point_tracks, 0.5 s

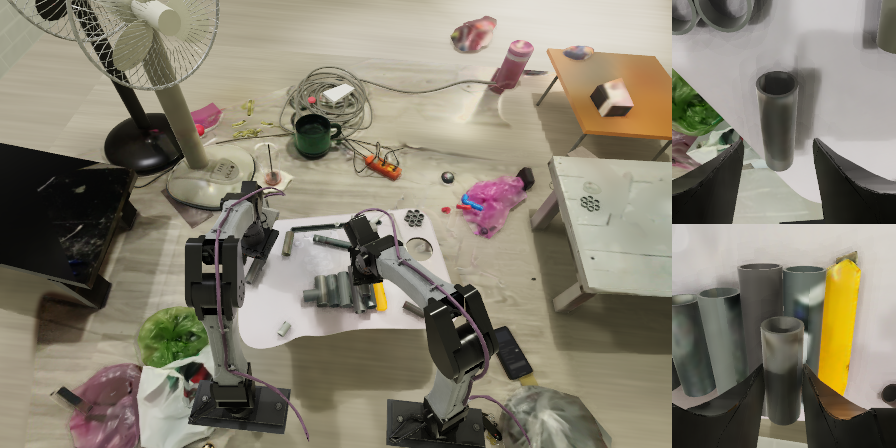R 76 153 1008, -6 22 97, 99 -8 8, 26. L -233 109 1053, -2 51 86, 96 26 -14, 51. Camera 985, 2 -55 -84
0: (370.3, 276.4, 0.891)
1: (355.3, 280.9, 1.006)
2: (372.1, 279.3, 1.010)
10: (245.9, 242.7, 0.950)
11: (265.7, 265.9, 1.048)
12: (242.5, 259.1, 1.058)

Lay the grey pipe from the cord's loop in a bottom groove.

0: (369.3, 276.8, 0.900)
1: (359.5, 281.5, 1.016)
2: (366.7, 280.8, 1.017)
10: (247.4, 244.8, 0.967)
11: (266.4, 268.9, 1.062)
12: (243.8, 262.3, 1.073)
